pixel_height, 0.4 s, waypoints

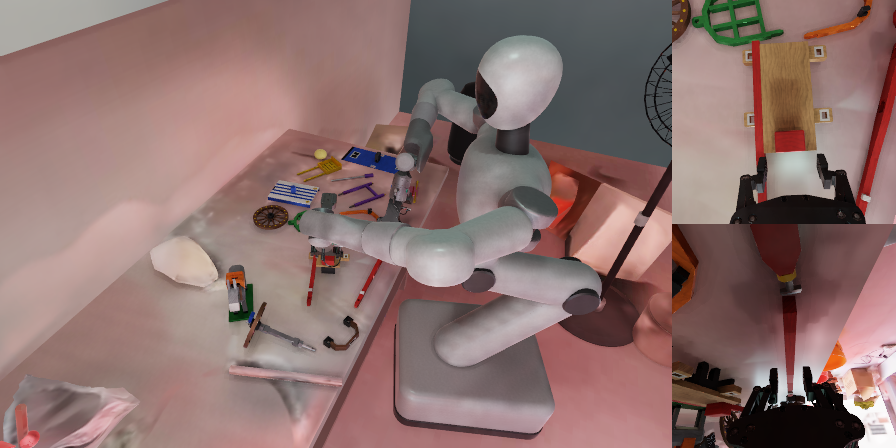R 167 953 1003, -22 86 -45, 90 1 -43, 26. L -28 907 884, 4 87 50, 100 0 -7, 55. Camera 1016, 0 66 75, 100 0 0

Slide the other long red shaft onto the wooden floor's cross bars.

R383253019500500500501 L327255108500500500501
